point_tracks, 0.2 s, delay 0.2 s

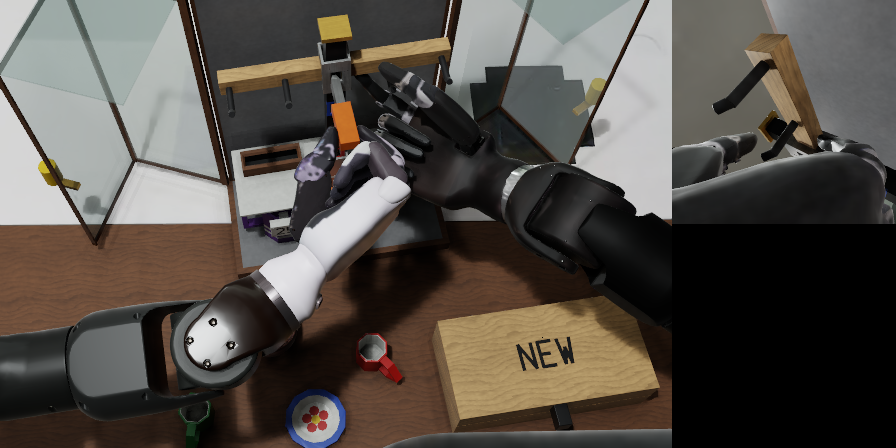R 35 -133 723, -54 -78 -32, -40 -10 91, 45, tips -26 84 165, -28 151 172, -36 102 114, -47 103 106, -63 105 95. L 11 -78 703, -18 -91 37, 98 -12 17, 15, tips 15 110 153, 13 153 151, 27 113 100, 43 111 100, 65 111 101. Camera 858, 0 -46 -89
0: (443.4, 180.5, 0.762)
1: (392.9, 69.6, 0.693)
2: (359.5, 74.7, 0.753)
3: (-0.026, 0.084, 0.165)
4: (-0.028, 0.151, 0.172)
5: (-0.036, 0.102, 0.114)
6: (-0.047, 0.103, 0.106)
7: (-0.063, 0.105, 0.095)
10: (376.1, 263.0, 0.658)
11: (368.5, 130.6, 0.706)
12: (328.1, 134.9, 0.700)
13: (0.015, 0.110, 0.153)
14: (0.013, 0.153, 0.151)
15: (0.027, 0.113, 0.100)
16: (0.043, 0.111, 0.100)
17: (0.065, 0.111, 0.101)

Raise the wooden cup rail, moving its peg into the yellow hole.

0: (442.1, 182.3, 0.763)
1: (390.2, 72.0, 0.695)
2: (358.8, 76.6, 0.752)
10: (373.9, 251.2, 0.664)
11: (358.7, 121.5, 0.710)
12: (336.1, 123.6, 0.707)
13: (0.015, 0.109, 0.153)
14: (0.013, 0.154, 0.151)
